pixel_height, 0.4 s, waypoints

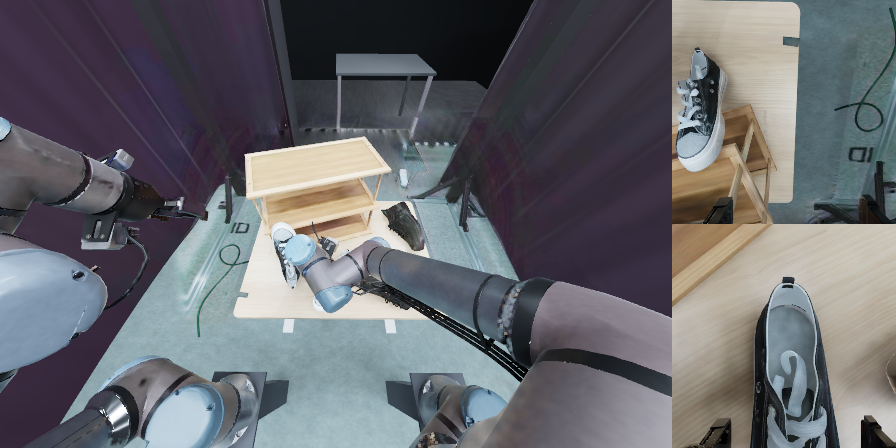R -5 690 299, 26 94 20, 84 -12 -53, 87. L -356 349 294, 0 89 45, -100 0 -1, 88. Camera 763, 0 79 62, 100 0 0

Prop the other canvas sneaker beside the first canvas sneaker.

R337276039500500500460
